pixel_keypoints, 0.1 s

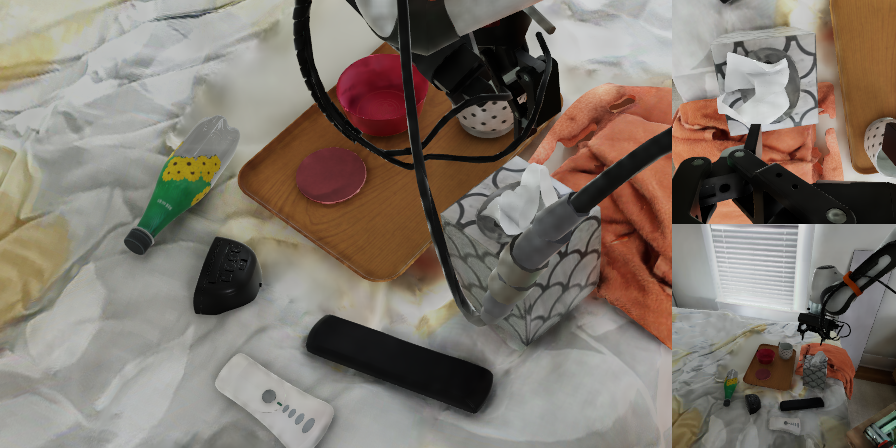R 145 -106 841, 17 56 81, -56 -62 55, 88. Camera 862, -18 -59 -79

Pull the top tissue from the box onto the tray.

R672229481724424477633333483
